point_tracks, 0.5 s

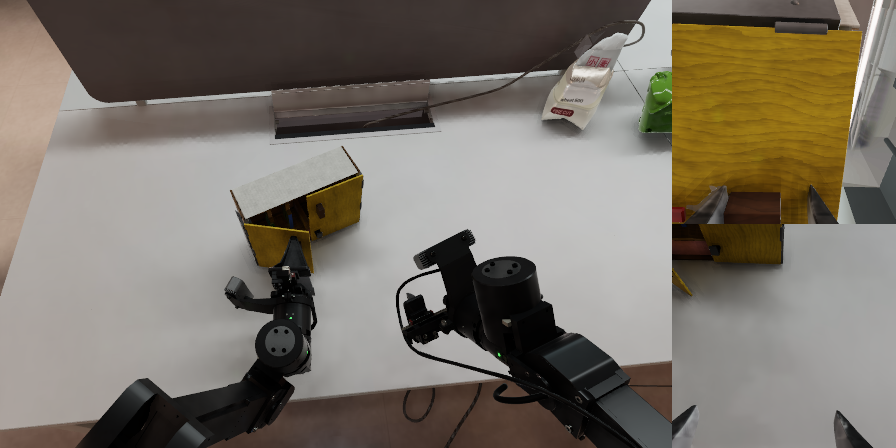R 141 93 624, -30 -20 93, 91 -35 22, 71. L -67 42 703, -2 -87 49, -4 -49 -87, 41. Camera 748, 0 -51 -86
0: (485.2, 321.9, 0.512)
1: (406.0, 300.4, 0.614)
2: (459.8, 276.3, 0.634)
10: (292.8, 322.2, 0.644)
11: (292.5, 241.4, 0.676)
12: (297.2, 257.7, 0.729)

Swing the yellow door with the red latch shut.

0: (543.6, 341.7, 0.503)
1: (450.5, 304.9, 0.602)
2: (517.4, 281.3, 0.621)
10: (308.3, 288.1, 0.676)
11: (290.5, 215.1, 0.709)
12: (294.7, 233.3, 0.762)
